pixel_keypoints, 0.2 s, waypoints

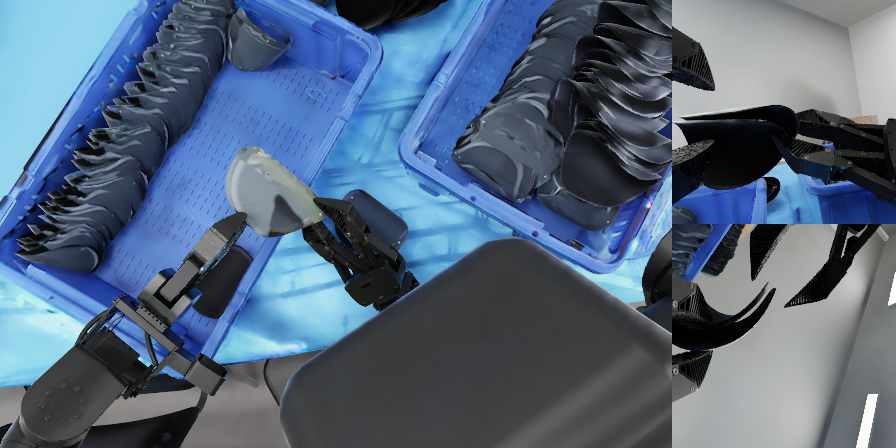R -32 -25 717, -65 -72 -24, 71 -46 -54, 22. L -125 -12 685, 65 -76 10, -10 4 99, 48. Camera 996, 0 -16 -99

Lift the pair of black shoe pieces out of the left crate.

R535566502477481494487472511 L329608512394512519390509515
